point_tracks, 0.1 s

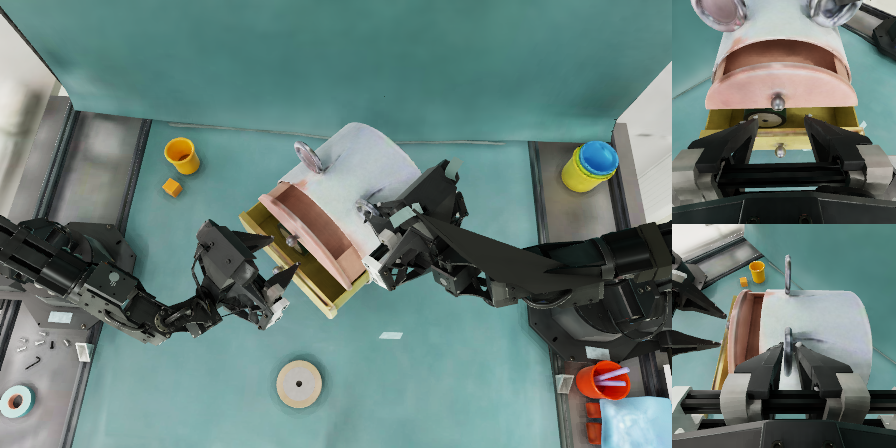R 58 -10 649, -58 -35 74, 71 -65 25, 9. L -87 48 702, 61 -36 71, 70 67 -26, 52. Camera 873, 0 -37 -93
0: (440.5, 250.4, 0.561)
1: (369.6, 223.7, 0.646)
2: (384.1, 210.1, 0.653)
10: (216.4, 292.7, 0.617)
11: (294.7, 272.3, 0.693)
12: (262.9, 239.7, 0.712)

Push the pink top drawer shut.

0: (438.4, 251.1, 0.568)
1: (371.0, 222.8, 0.654)
2: (380.8, 213.7, 0.659)
10: (225.1, 281.6, 0.618)
11: (303.2, 261.0, 0.691)
12: (271.1, 229.3, 0.711)
